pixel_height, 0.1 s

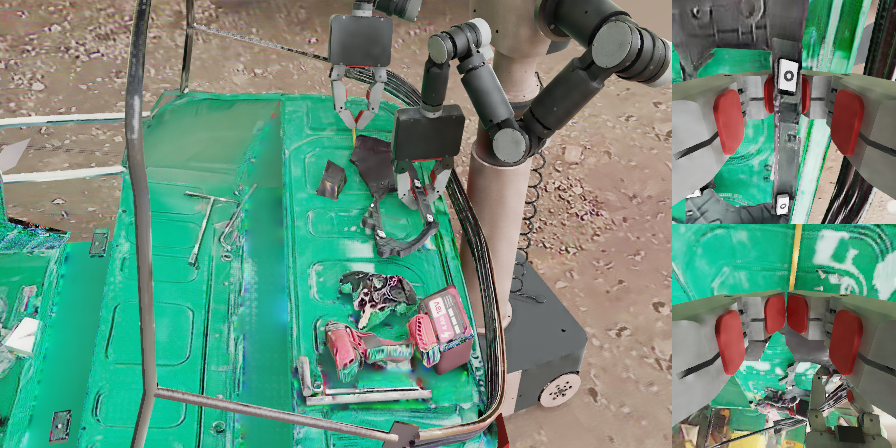R 45 1281 1833, -6 90 -43, 99 10 9, 8. L 184 1349 1628, -6 100 5, 99 5 15, 8. Camera 1344, 0 65 76, 100 0 0

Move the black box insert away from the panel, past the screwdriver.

R347117079497508500515 L416201005500500500500
